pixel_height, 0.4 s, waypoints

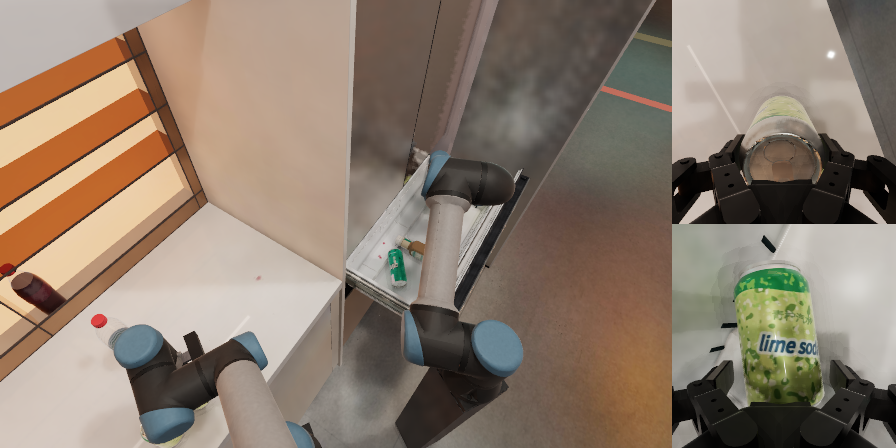R 424 1253 1121, 14 96 25, -7 26 -96, 85. L -348 948 241, 0 100 1, 51 1 -86, 62. Camera 1313, 0 79 61, 100 0 0

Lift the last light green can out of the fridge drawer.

R436196048489482496460 L190390350499500500522
